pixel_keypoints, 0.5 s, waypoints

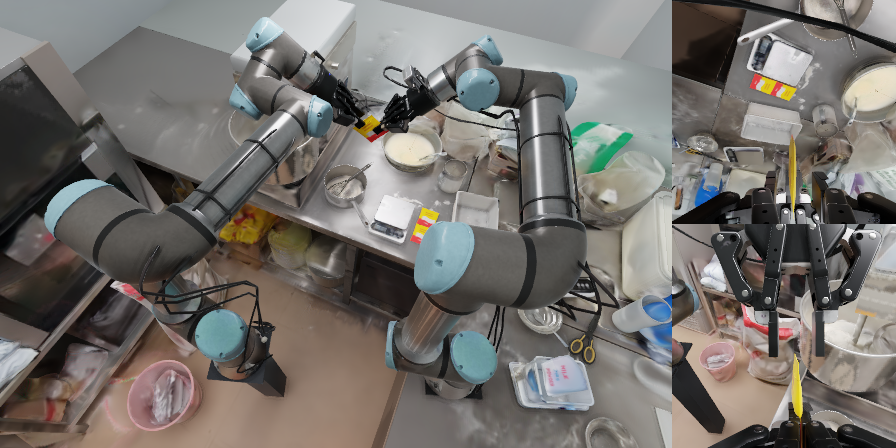R 113 -257 938, -71 38 59, -1 -85 53, 3. L 60 -275 907, 70 37 61, -1 -85 52, 33. Camera 1873, 1 -52 -85

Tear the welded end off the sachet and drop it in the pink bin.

R579319499542360501542355497 L492304505525341496524350515
